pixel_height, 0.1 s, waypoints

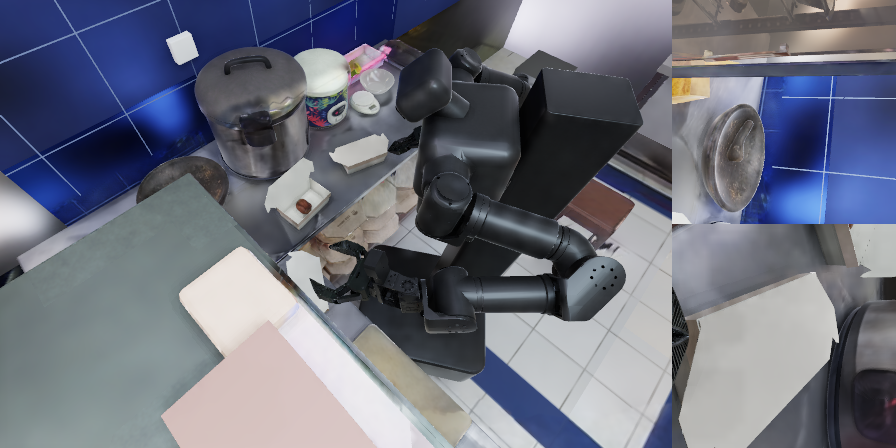R 234 1139 1097, -88 47 -9, -10 0 99, 0. L -58 800 397, -85 24 46, 47 -3 88, 95. Camera 1194, 0 84 53, 100 0 0

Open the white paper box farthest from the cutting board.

R388151051500500499500
